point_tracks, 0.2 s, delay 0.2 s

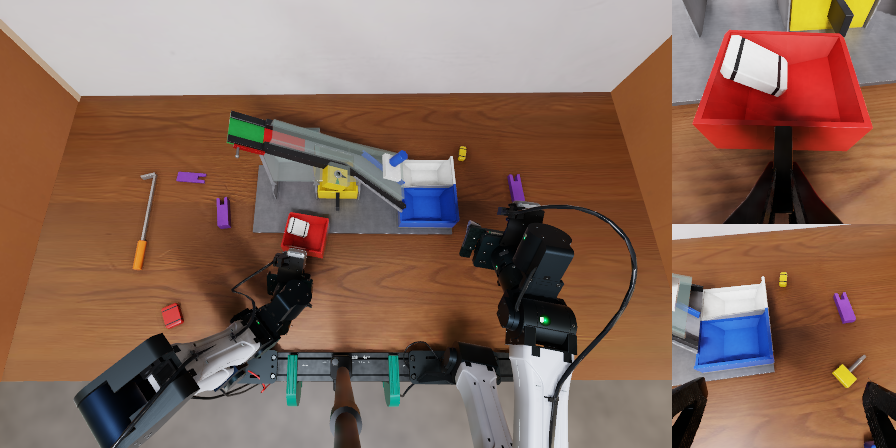R 310 13 685, 14 -50 86, 98 17 -6, 96. L -91 95 860, 17 -58 79, 98 17 -8, 10. Camera 891, -1 -32 -95
0: (513.4, 268.0, 0.582)
1: (465.6, 225.7, 0.689)
2: (525.8, 235.9, 0.681)
10: (284.9, 300.0, 0.765)
11: (304.8, 264.0, 0.859)
12: (292.9, 261.8, 0.861)

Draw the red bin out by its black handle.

0: (513.4, 267.9, 0.582)
1: (465.6, 225.7, 0.689)
2: (525.8, 235.9, 0.681)
10: (296.0, 306.1, 0.743)
11: (323.7, 269.3, 0.827)
12: (316.0, 266.3, 0.831)
